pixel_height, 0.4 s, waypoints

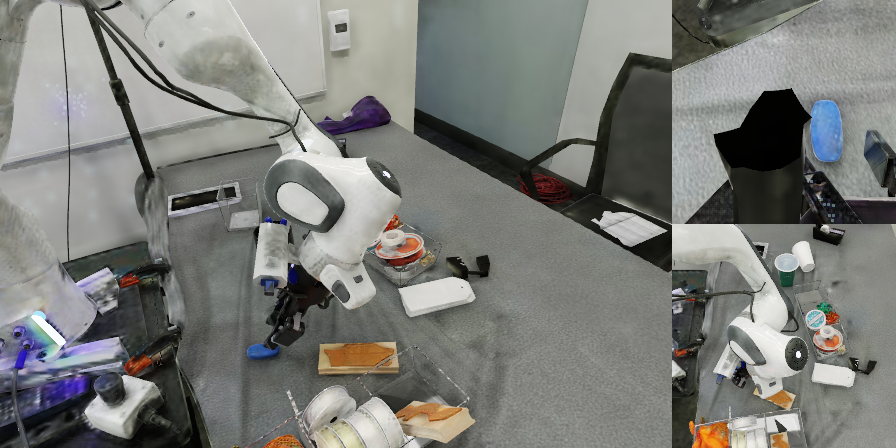R -148 556 499, -58 82 -4, -5 1 100, 46. Camera 615, -4 56 83, 100 7 0

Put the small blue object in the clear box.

R270350012500500500495
